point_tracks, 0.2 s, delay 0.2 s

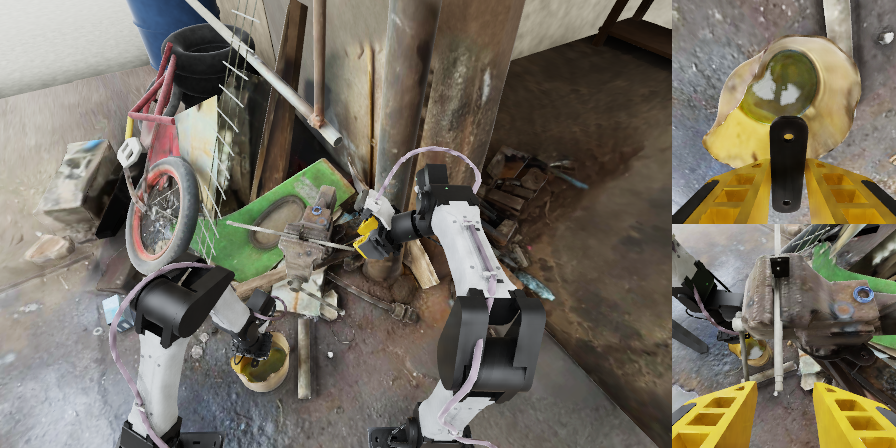R 54 30 721, -78 23 58, 27 -72 64, 36. L -216 351 937, 1 56 83, 99 13 -10, 21. Camera 1204, 1 -63 -77
0: (412.1, 225.4, 0.651)
1: (358.1, 247.9, 0.703)
2: (363.9, 228.5, 0.738)
10: (249.0, 337.8, 0.838)
11: (265.5, 351.3, 0.935)
12: (251.5, 348.8, 0.939)

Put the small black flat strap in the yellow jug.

0: (405.8, 224.8, 0.657)
1: (351.5, 246.7, 0.705)
2: (356.4, 227.2, 0.739)
10: (246.7, 334.8, 0.840)
11: (260.3, 346.7, 0.940)
12: (253.5, 345.4, 0.942)
